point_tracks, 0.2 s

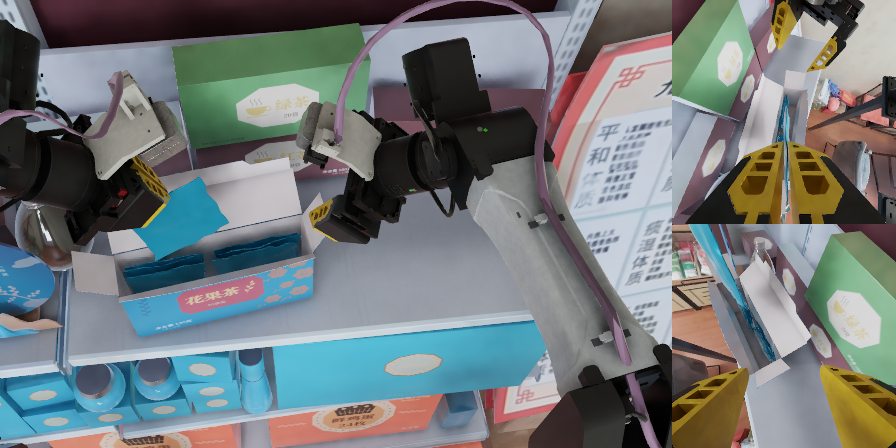R -8 -44 781, -71 12 69, 21 -91 37, 73. L -174 -27 698, 58 15 80, 45 76 -46, 4. Camera 856, 4 -51 -86
0: (416.3, 163.8, 0.698)
1: (319.1, 222.2, 0.764)
2: (337.1, 146.0, 0.798)
10: (43.6, 170.1, 0.601)
11: (159.9, 205.3, 0.692)
12: (151.5, 186.8, 0.703)

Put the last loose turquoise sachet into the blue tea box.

0: (423.6, 161.8, 0.712)
1: (338.9, 234.0, 0.776)
2: (347.6, 169.7, 0.816)
10: (48.4, 181.1, 0.603)
11: (149.8, 219.6, 0.703)
12: (144.5, 202.3, 0.711)
